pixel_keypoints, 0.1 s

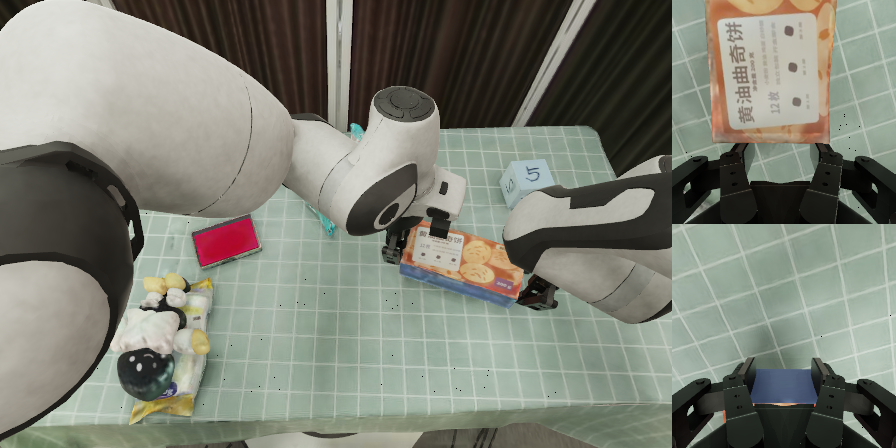R 320 100 731, -13 45 88, -34 82 -46, 50. L 113 35 760, 11 52 85, -33 82 -46, 50. Camera 756, 0 -48 -88

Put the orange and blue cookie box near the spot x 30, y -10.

R700560469664569476657630472 L549492473546572478557523475
